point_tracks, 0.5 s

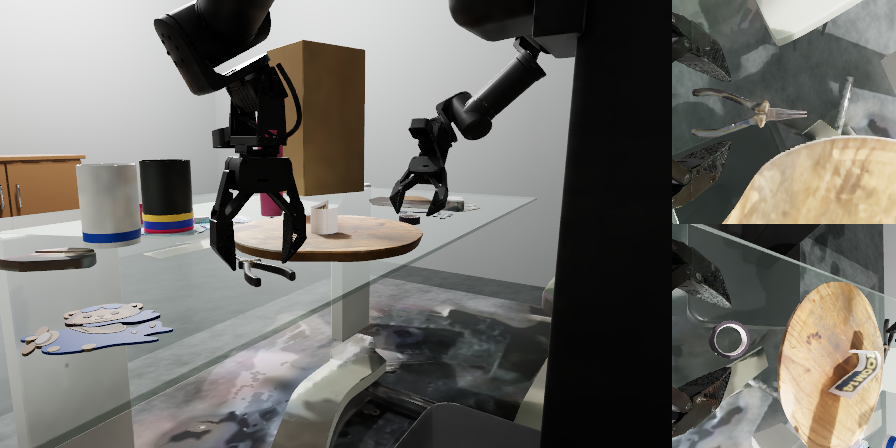R 181 -15 1100, -35 85 -39, -83 -9 54, 76. L -109 68 665, -1 98 18, 84 -9 54, 76. Camera 193, 0 -98 -18
0: (425.0, 176.9, 1.147)
1: (430.4, 219.2, 1.074)
2: (393.4, 216.0, 1.126)
10: (258.9, 188.3, 0.643)
11: (290.0, 266.4, 0.691)
12: (228.9, 276.1, 0.639)

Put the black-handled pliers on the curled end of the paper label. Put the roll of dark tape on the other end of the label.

0: (424.6, 177.8, 1.148)
1: (421.1, 219.3, 1.086)
2: (400.6, 217.4, 1.115)
10: (258.9, 189.4, 0.644)
11: (278.3, 269.1, 0.681)
12: (243.3, 274.9, 0.651)
